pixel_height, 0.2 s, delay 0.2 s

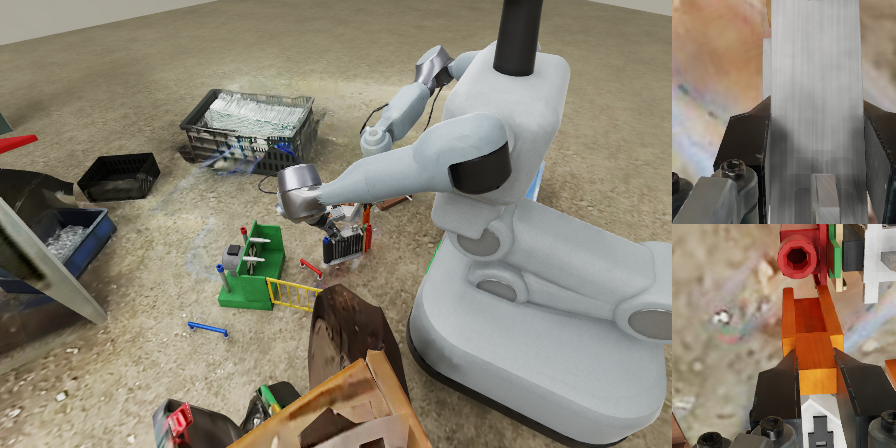R 110 891 957, -4 99 10, -93 0 -37, 14. L 23 983 898, 53 82 21, 37 0 -93, 29. Camera 1090, 0 71 70, 100 0 0

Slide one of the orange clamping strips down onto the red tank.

R365210199500500500486 L343238107500500500471
